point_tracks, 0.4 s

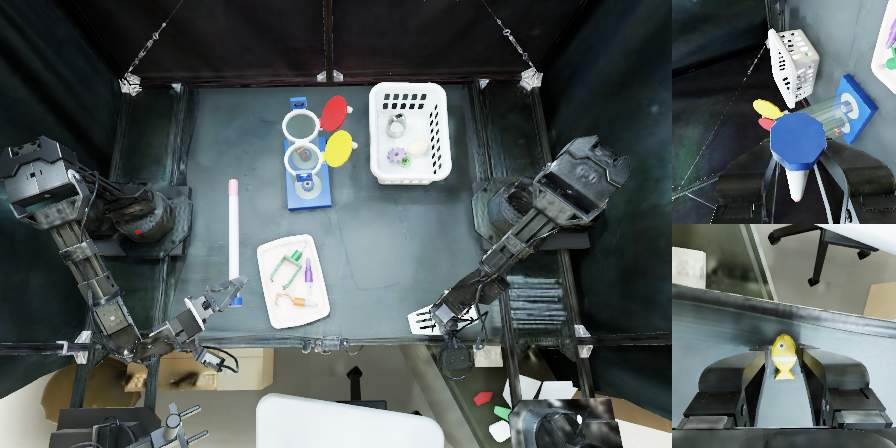R 235 250 973, 0 47 88, -99 14 -7, 21. L -185 113 783, 78 -44 44, -36 26 90, 14. Camera 1021, 0 -29 -96
0: (444.1, 313.4, 0.867)
1: (440.7, 325.4, 0.974)
2: (424.3, 328.1, 0.971)
10: (183.1, 314.4, 0.730)
11: (240.3, 282.7, 0.798)
12: (242.8, 280.4, 0.768)

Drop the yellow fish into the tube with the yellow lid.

0: (444.0, 312.8, 0.874)
1: (444.4, 323.6, 0.982)
2: (422.1, 327.4, 0.979)
10: (183.0, 314.5, 0.730)
11: (240.7, 282.3, 0.792)
12: (242.2, 281.0, 0.775)
